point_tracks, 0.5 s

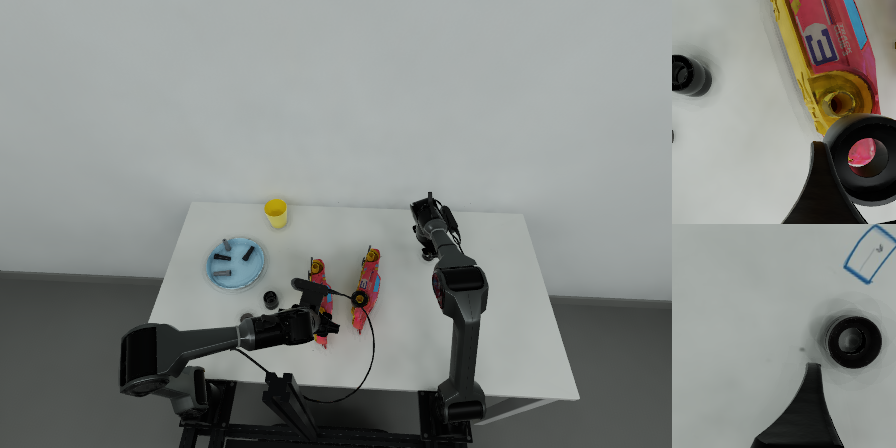R 289 69 1116, 26 50 82, 23 80 -56, 56. L -58 236 887, 7 21 98, 96 23 -12, 47. Camera 1023, -1 -57 -82
0: (426.0, 227.0, 1.017)
1: (423.5, 236.0, 1.137)
2: (432.6, 256.3, 1.095)
10: (305.5, 321.5, 0.770)
11: (325.7, 322.3, 0.883)
12: (300.1, 315.2, 0.891)

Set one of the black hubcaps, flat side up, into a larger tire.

0: (427.9, 226.3, 1.015)
1: (425.9, 235.3, 1.135)
2: (435.1, 255.5, 1.093)
10: (305.4, 321.5, 0.770)
11: (323.5, 321.7, 0.883)
12: (302.3, 315.8, 0.890)
